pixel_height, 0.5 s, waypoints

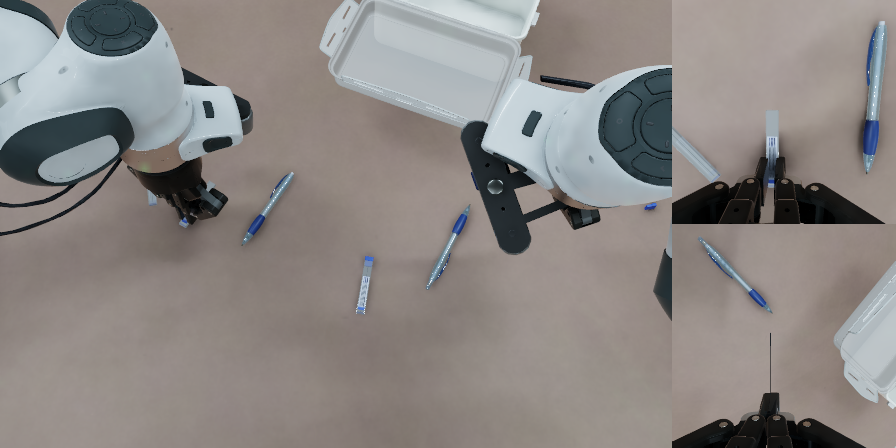R 242 640 371, 12 89 43, -33 -38 86, 1. L -180 783 390, 0 100 1, 87 0 -50, 10. Camera 799, 1 90 43, 100 -1 0

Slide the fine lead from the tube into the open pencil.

R552171159500500500499 L188210015500500500499
